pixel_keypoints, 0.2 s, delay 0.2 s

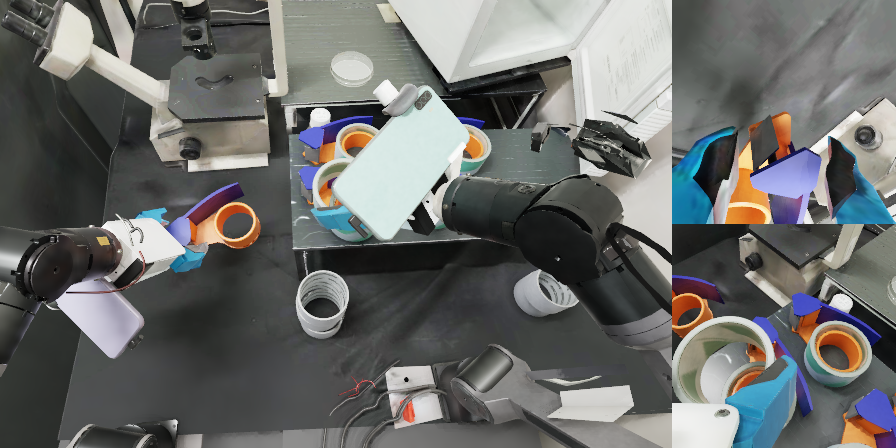R 14 -49 528, -56 -21 80, 65 -71 26, 95. L -259 23 618, -1 -4 100, -73 -68 -3, 55. Camera 714, 7 -47 -88

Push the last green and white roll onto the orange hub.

R466482507404515500418432459 L313530500339507501357533499
